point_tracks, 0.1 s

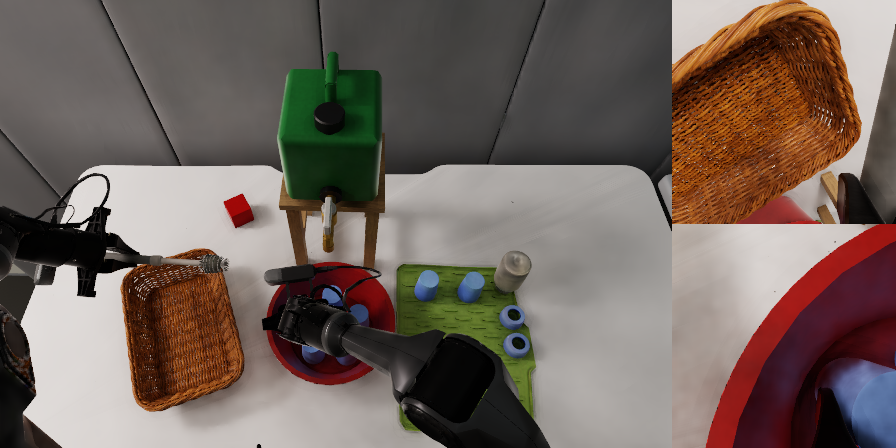R -56 170 902, -4 14 99, 99 -14 6, 37. L -358 61 839, 44 23 87, 7 -97 22, 14. Camera 896, -2 -54 -84
0: (304.1, 318.7, 0.783)
1: (290.5, 317.7, 0.900)
2: (321.0, 313.0, 0.904)
10: (65.5, 245.7, 0.734)
11: (131.1, 249.1, 0.843)
12: (127.7, 268.8, 0.835)

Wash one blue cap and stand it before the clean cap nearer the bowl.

0: (306.1, 318.8, 0.771)
1: (299.5, 313.6, 0.889)
2: (310.4, 312.3, 0.891)
10: (65.6, 245.8, 0.735)
11: (130.4, 253.3, 0.841)
12: (128.5, 264.7, 0.837)
